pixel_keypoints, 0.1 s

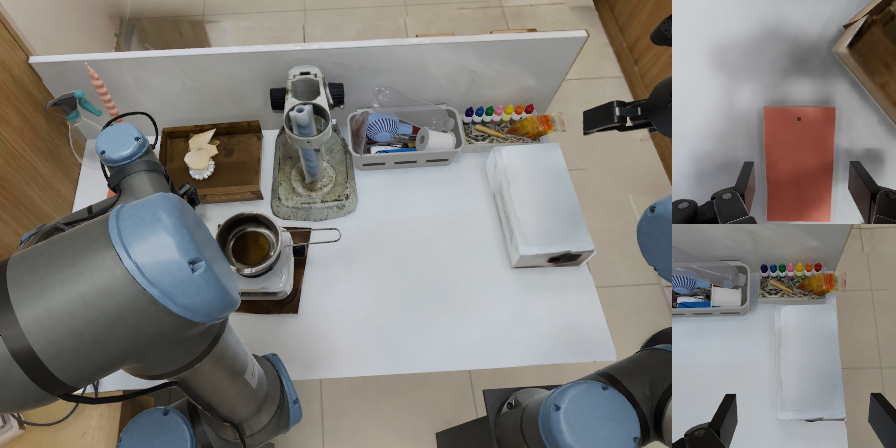R 392 -135 680, -3 0 100, 100 -4 3, 87. L -331 12 1035, 1 44 90, 61 -71 35, 65. Camera 954, -1 -44 -90

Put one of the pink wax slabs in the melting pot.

L328470504359490502333530504
